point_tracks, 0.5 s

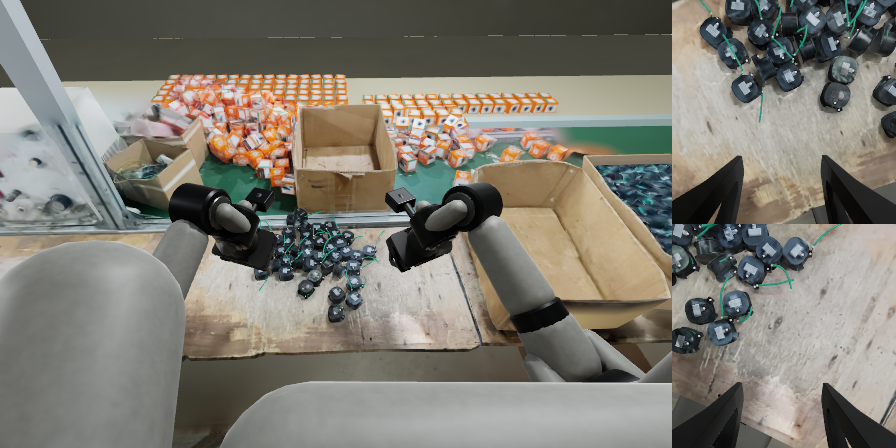R 137 65 673, -18 37 91, 90 -31 31, 49. L -155 66 672, 11 36 93, 96 22 -20, 48. Base. Camera 696, 0 -70 -72
0: (429.5, 236.2, 0.564)
1: (389.0, 262.1, 0.663)
2: (417.6, 250.5, 0.684)
10: (236.3, 237.5, 0.561)
11: (274.8, 260.7, 0.665)
12: (244.1, 252.6, 0.679)
base: (0.000, 0.000, 0.000)

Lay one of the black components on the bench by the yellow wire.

0: (429.5, 236.1, 0.564)
1: (389.1, 262.1, 0.663)
2: (417.5, 250.6, 0.684)
10: (236.4, 237.6, 0.561)
11: (274.7, 260.8, 0.665)
12: (244.0, 252.7, 0.679)
base: (0.017, 0.000, 0.000)
